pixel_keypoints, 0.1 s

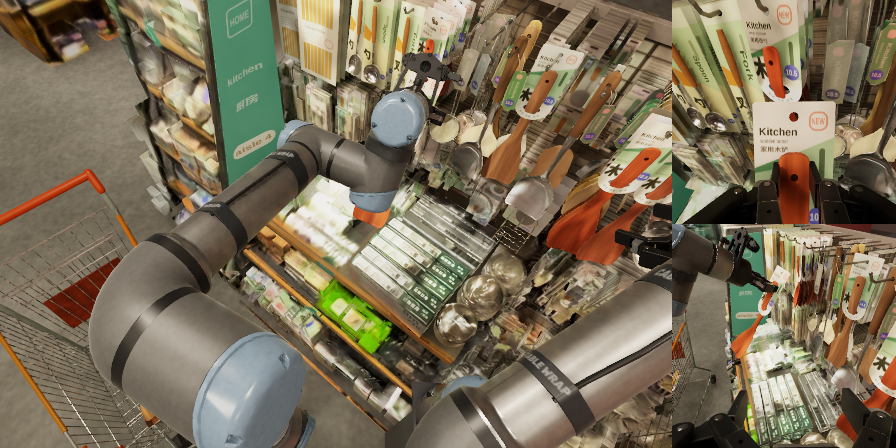R 442 -4 566, -44 -32 84, 86 -42 29, 88. L 174 -260 834, 28 -35 89, 91 40 -12, 29. Camera 1884, 1 -55 -84

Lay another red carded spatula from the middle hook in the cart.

R883542500 L528323598535326597527322590
